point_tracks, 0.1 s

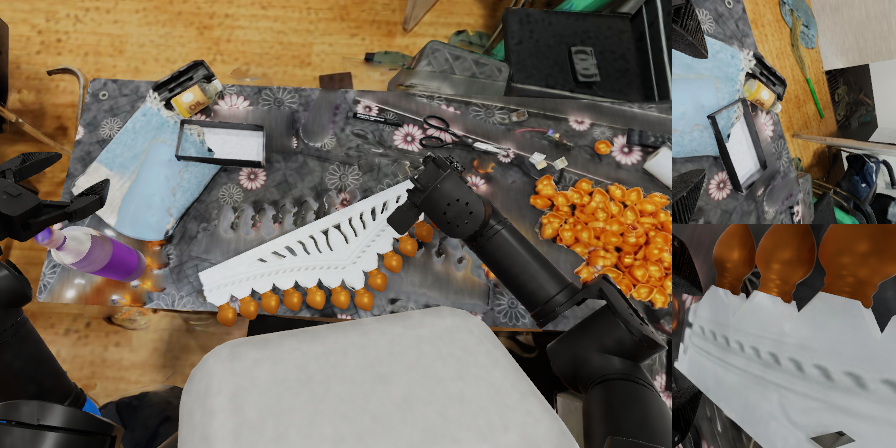R 268 -111 949, 38 -15 91, -70 -69 18, 78. L -417 -98 695, 36 -56 74, 89 45 -9, 92. Camera 903, 0 -25 -97
0: (445.2, 178.4, 0.840)
1: (468.3, 190.3, 0.941)
2: (436.4, 161.7, 0.958)
10: (22.5, 203.2, 0.606)
11: (116.5, 180.5, 0.690)
12: (61.1, 151.3, 0.700)

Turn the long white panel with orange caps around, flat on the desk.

0: (439.6, 177.8, 0.839)
1: (455.7, 181.7, 0.945)
2: (436.1, 166.3, 0.954)
